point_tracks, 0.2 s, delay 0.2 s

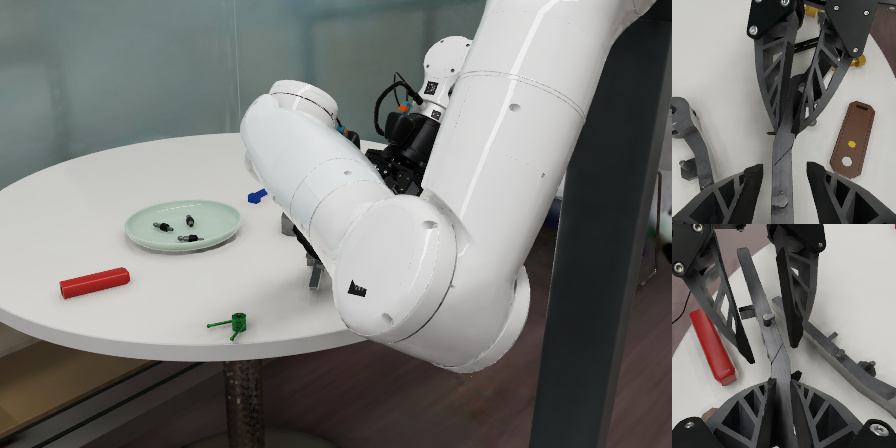R 54 -4 1014, -50 85 -19, -71 -28 65, 13. L 31 10 979, 32 40 86, 89 18 -42, 29. Camera 465, 0 -92 -39
0: (415.7, 150.6, 1.036)
1: (383.7, 224.5, 1.003)
2: (366.0, 218.0, 1.025)
10: (329.6, 192.9, 0.876)
11: (375.2, 234.9, 0.969)
12: (342.7, 228.4, 0.989)

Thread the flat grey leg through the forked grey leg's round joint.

0: (415.7, 150.7, 1.036)
1: (380.1, 223.3, 1.007)
2: (369.5, 219.4, 1.020)
10: (330.9, 193.7, 0.879)
11: (366.5, 233.4, 0.978)
12: (353.2, 230.8, 0.987)
